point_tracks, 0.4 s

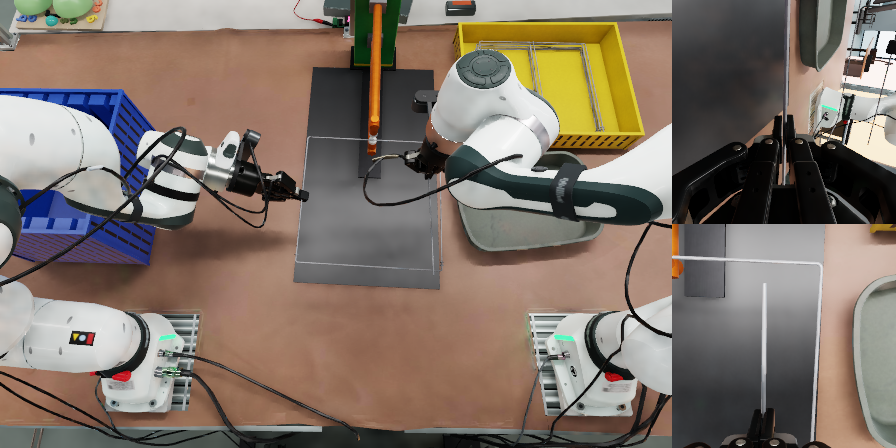R 201 -110 873, 2 27 96, 100 3 -2, 4. L -78 -66 948, 89 26 38, 44 -27 -86, 6. Camera 1041, -3 -33 -94
0: (441.8, 148.5, 0.758)
1: (423.3, 173.3, 0.873)
2: (434.3, 173.6, 0.873)
10: (253.5, 181.0, 0.903)
11: (304.8, 194.3, 0.937)
12: (300.7, 197.9, 0.959)

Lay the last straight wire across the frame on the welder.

0: (380.4, 155.5, 0.787)
1: (372.1, 178.0, 0.904)
2: (381.0, 178.3, 0.903)
10: (253.5, 181.0, 0.903)
11: (304.4, 194.7, 0.939)
12: (301.2, 197.5, 0.956)
